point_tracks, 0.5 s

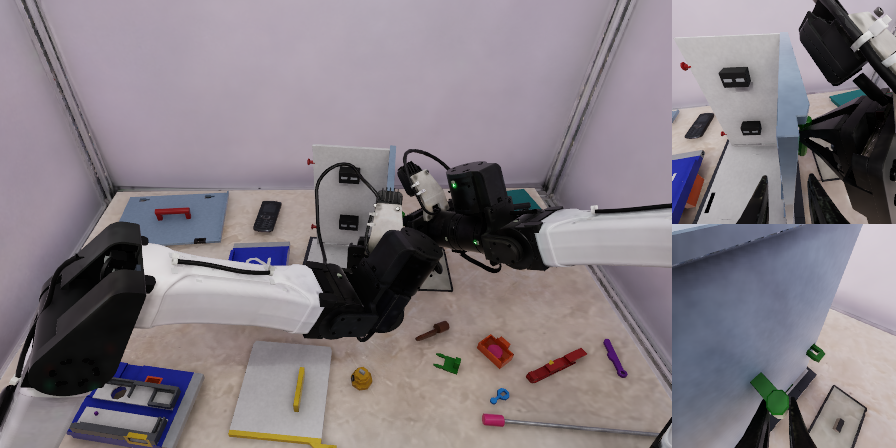R 119 1 761, -52 -7 85, 79 -40 46, 14. L 78 27 690, 13 -42 90, 99 8 -10, 30. Camera 664, 0 -76 -65
0: (454.9, 230.4, 0.659)
1: (396.4, 228.5, 0.754)
2: (410.2, 220.9, 0.769)
10: (382.2, 281.9, 0.583)
11: (400.3, 242.5, 0.688)
12: (369.0, 239.8, 0.693)

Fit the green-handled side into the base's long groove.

0: (454.9, 230.4, 0.659)
1: (399.3, 226.9, 0.757)
2: (407.5, 222.4, 0.766)
10: (382.2, 281.9, 0.583)
11: (390.9, 241.7, 0.689)
12: (378.3, 240.6, 0.691)
